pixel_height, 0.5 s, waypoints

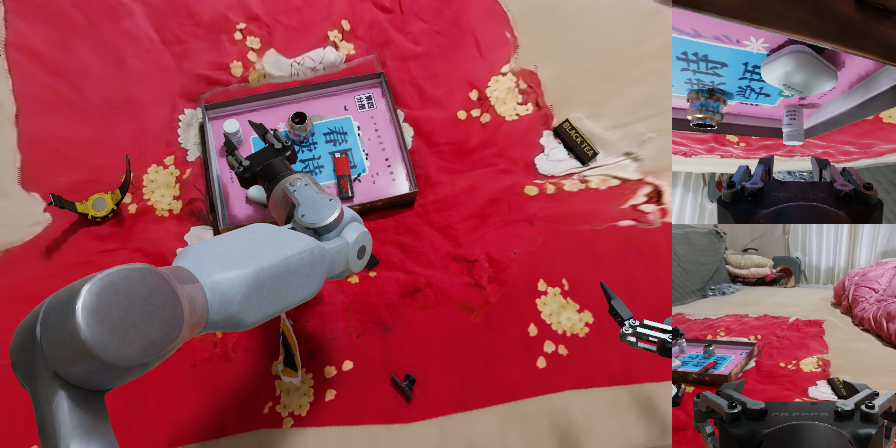R 367 833 282, -39 29 87, 92 1 40, 103. L -146 956 537, -47 43 77, -85 0 -53, 41. Camera 1030, 0 93 37, 100 0 0

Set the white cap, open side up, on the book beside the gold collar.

R602262184496481484500 L214152091500500500501
